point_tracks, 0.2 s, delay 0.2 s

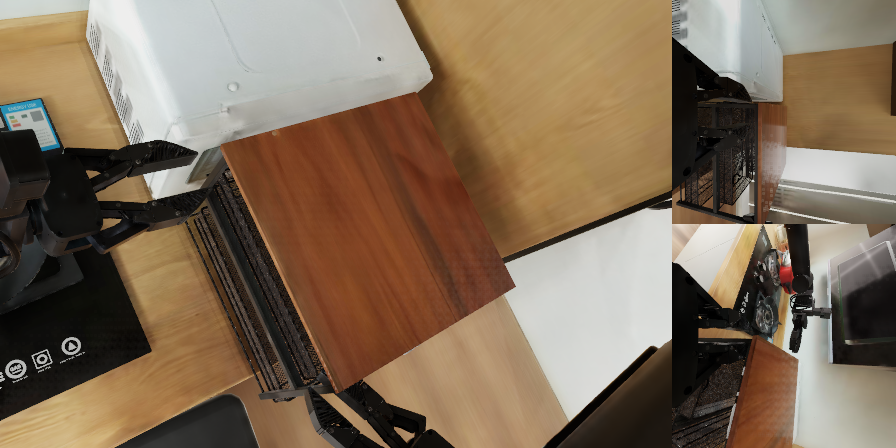R -16 184 624, -77 -62 16, 60 -60 53, 19. L -157 -51 613, 75 -25 62, 41 90 -13, 38. Camera 817, 43 -32 -85
0: (406.7, 464.2, 0.604)
1: (310.7, 403.2, 0.613)
2: (332.2, 376.6, 0.634)
10: (78.9, 201.7, 0.539)
11: (202.0, 201.1, 0.609)
12: (182.2, 153.7, 0.617)

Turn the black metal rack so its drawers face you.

0: (406.5, 464.2, 0.604)
1: (310.2, 403.6, 0.613)
2: (332.3, 376.1, 0.634)
10: (69.6, 202.8, 0.534)
11: (194.2, 202.5, 0.606)
12: (173.7, 154.3, 0.614)
